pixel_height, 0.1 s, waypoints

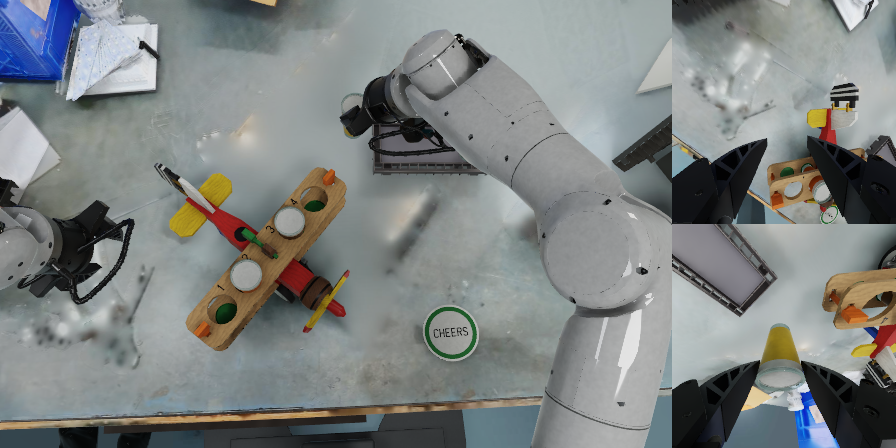R 35 812 507, -41 85 33, -69 -5 -72, 52. L -346 789 243, 10 96 24, 59 -26 77, 59. Camera 1026, 0 94 34, 100 0 0

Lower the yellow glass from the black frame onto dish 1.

R313122259500476503459 L105252237500500500501
